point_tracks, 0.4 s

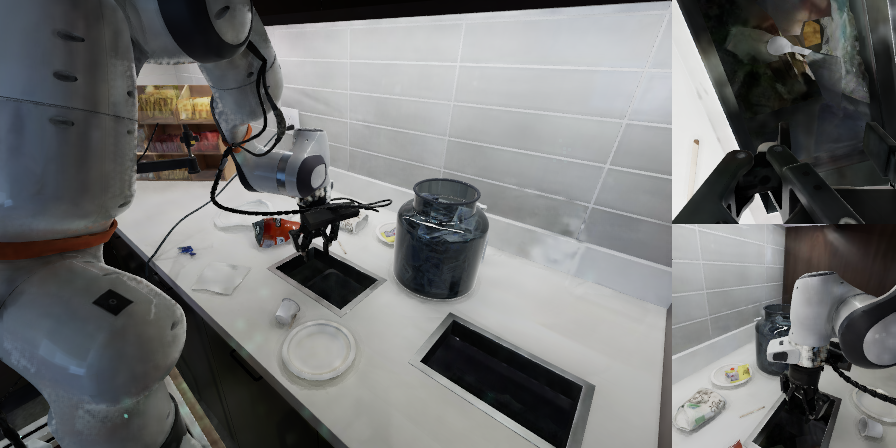R -54 86 910, 2 87 50, -87 26 -42, 57. Camera 570, -1 -87 -49
0: (314.3, 217.1, 0.850)
1: (328.7, 251.3, 0.926)
2: (303.6, 259.5, 0.893)

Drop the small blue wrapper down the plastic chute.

0: (265.4, 220.6, 0.829)
1: (285.9, 244.3, 0.932)
2: (257.9, 258.0, 0.898)
